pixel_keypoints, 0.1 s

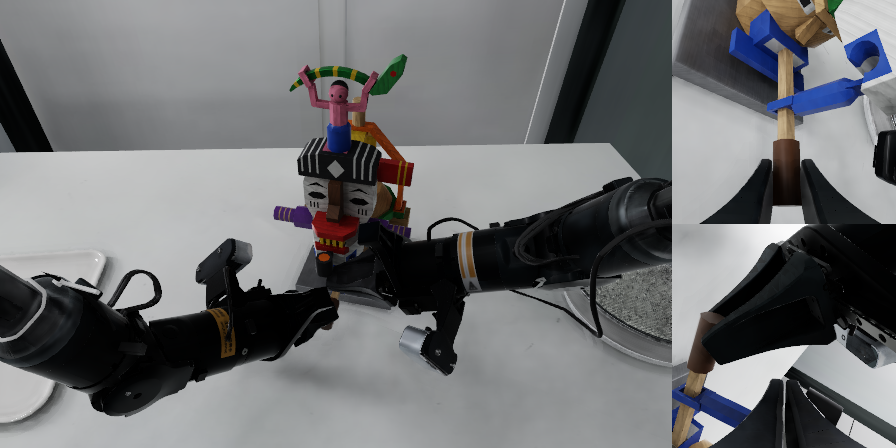R 4 59 486, -88 14 46, -46 -50 -73, 0. L -18 103 521, 68 -1 73, 64 -46 -61, 15. Camera 470, -1 -76 -65

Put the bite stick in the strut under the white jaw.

R615567500508588500499577500 L397656507491623515480632497
